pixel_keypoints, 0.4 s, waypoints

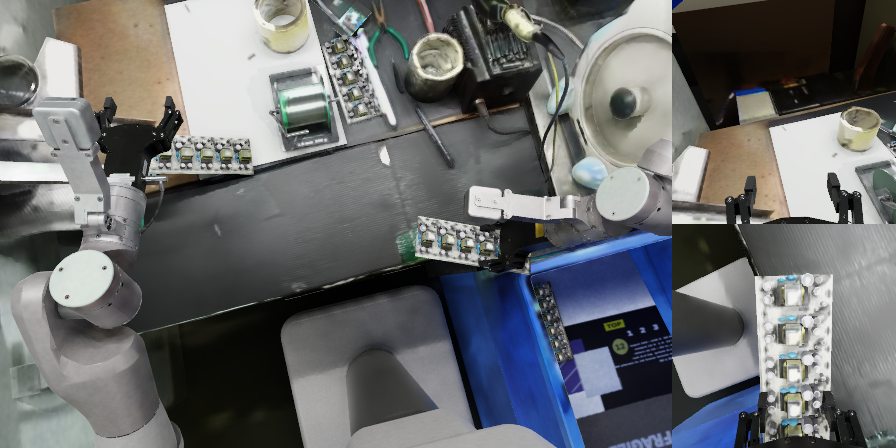R 251 34 703, -36 23 90, 13 -95 29, 52. L -261 -153 573, -5 -88 47, 100 -3 5, 70. Camera 773, 0 -15 -99

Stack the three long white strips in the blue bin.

R808594517729610520733585505 L275424504352363554289323540
